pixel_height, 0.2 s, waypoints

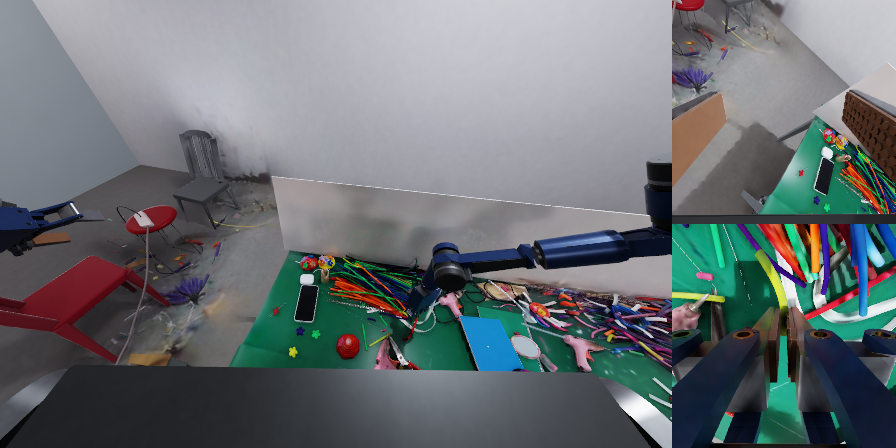R 273 747 332, -3 100 -6, 88 5 46, 5. L -522 311 326, 0 64 77, 85 -41 33, 75. Base. Camera 822, 1 67 74, 100 -1 0

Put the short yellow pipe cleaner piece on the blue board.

R431319073499510501495 L085227511500500500500 B500500500
